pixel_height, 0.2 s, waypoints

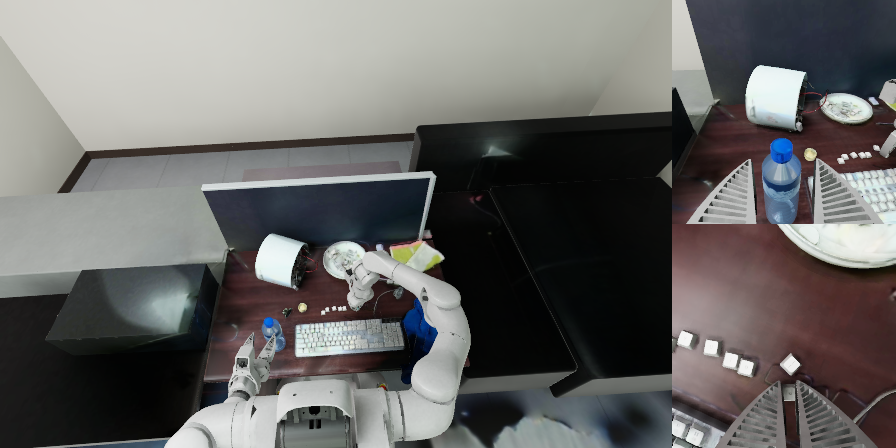R 54 1319 649, -6 99 10, 87 0 50, 12. L -270 1083 424, 3 50 86, 100 0 -3, 61. Camera 1339, -2 76 65, 100 3 0

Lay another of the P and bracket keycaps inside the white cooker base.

R356305029500500500495 L263338257500500500501
